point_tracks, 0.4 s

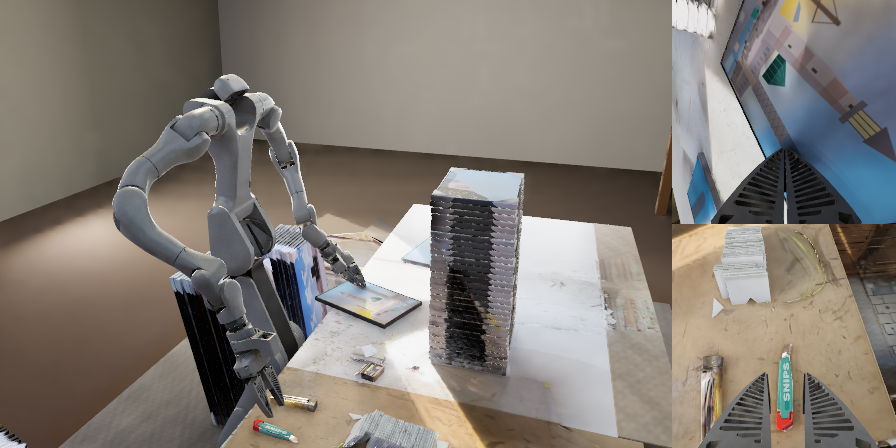R -166 490 1587, 38 91 14, -44 31 -84, 46. L 112 249 2426, 65 67 35, -74 66 12, 0. Camera 1095, 0 -94 -34
0: (256.4, 367.3, 1.570)
1: (280.6, 399.8, 1.614)
2: (267.7, 413.8, 1.559)
10: (344.4, 265.6, 2.383)
11: (361.5, 286.1, 2.427)
12: (365.1, 283.0, 2.425)

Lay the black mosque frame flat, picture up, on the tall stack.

0: (256.4, 367.3, 1.570)
1: (280.8, 399.7, 1.615)
2: (267.5, 414.0, 1.558)
10: (336.3, 268.9, 2.358)
11: (353.4, 290.4, 2.398)
12: (357.2, 287.4, 2.395)
